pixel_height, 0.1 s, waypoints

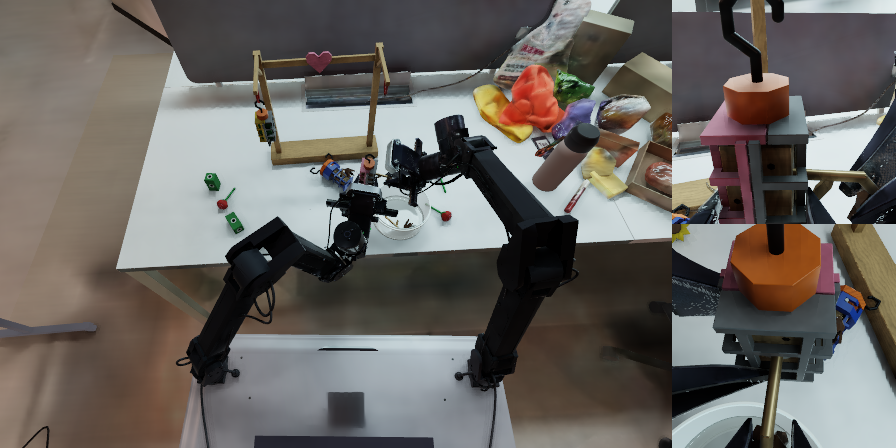R 124 706 515, -72 66 21, 18 -11 98, 18. L 67 704 512, 19 -17 97, 98 0 -19, 38. Camera 865, -1 87 48, 100 1 0

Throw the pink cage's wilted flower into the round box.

R390179158500501499482 L367181161500500500462
